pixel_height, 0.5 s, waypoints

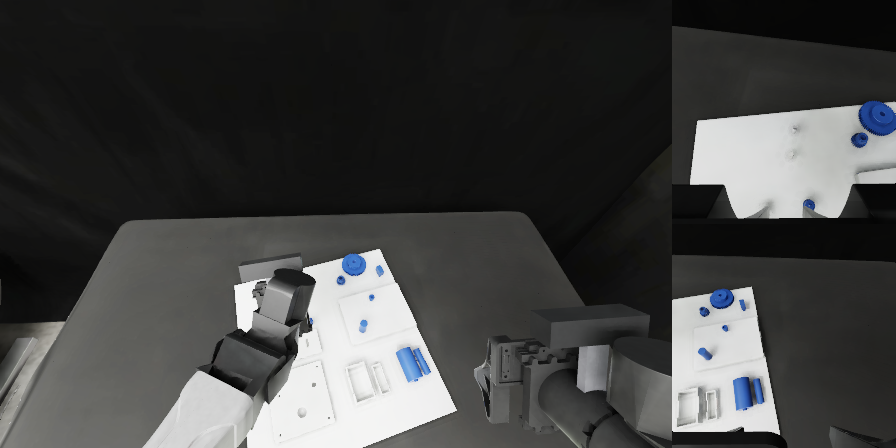R 238 429 83, -4 69 73, 100 -2 7, 74. L -85 542 214, -9 67 73, 99 -4 17, 29. Camera 642, 1 77 63, 100 -1 0

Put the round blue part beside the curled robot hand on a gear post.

R508376213500500500500 L332283069510561505499
